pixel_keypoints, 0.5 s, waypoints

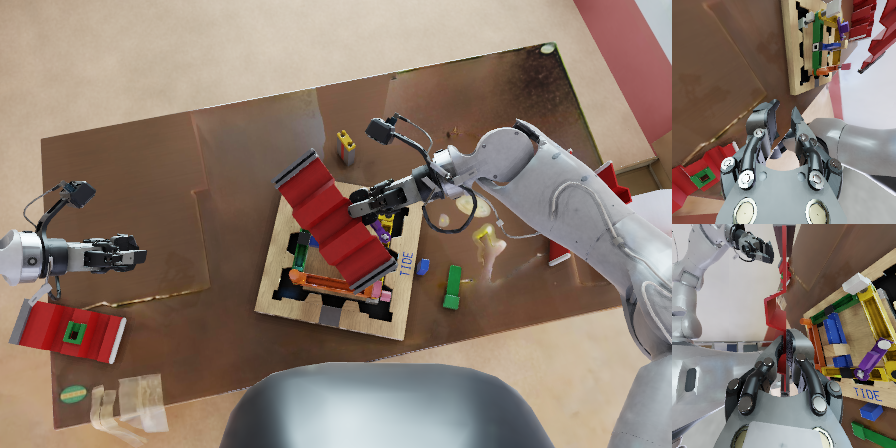R 28 -21 802, -90 33 28, 22 -20 95, 3. L -340 53 839, 72 1 69, 69 6 -72, 16. Camera 1005, 0 -28 -96

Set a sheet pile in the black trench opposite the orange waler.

R580411482517464519520457510 L200553503282549517270544515
